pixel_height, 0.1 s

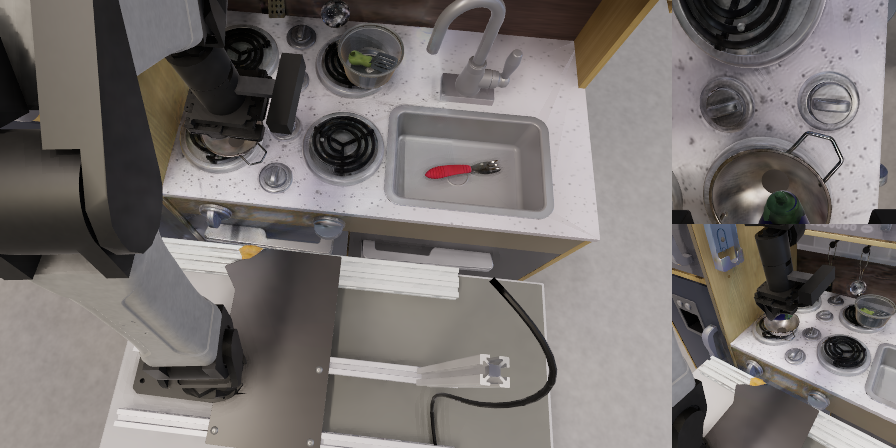R -172 547 358, 11 99 12, -18 13 -98, 32. Camera 703, 0 94 35, 100 0 0

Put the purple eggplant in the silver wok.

R216119163503500499493
